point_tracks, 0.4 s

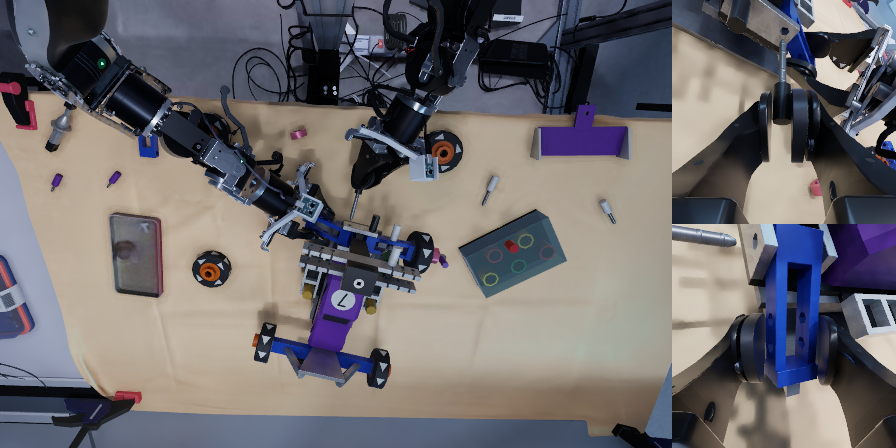R -23 4 655, 67 45 59, -46 88 -14, 34. L 42 -67 600, -43 72 54, -76 3 -65, 11. Camera 679, -2 34 -94
0: (269.9, 192.6, 0.585)
1: (329.8, 213.2, 0.659)
2: (315.6, 239.8, 0.652)
10: (401.1, 117.5, 0.536)
11: (355.2, 182.3, 0.590)
12: (368.9, 183.0, 0.611)

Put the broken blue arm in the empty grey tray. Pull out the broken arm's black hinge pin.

0: (260.6, 190.0, 0.585)
1: (319.9, 213.8, 0.659)
2: (308.7, 234.4, 0.653)
10: (401.8, 117.8, 0.535)
11: (358.4, 183.0, 0.593)
12: (367.2, 183.5, 0.606)
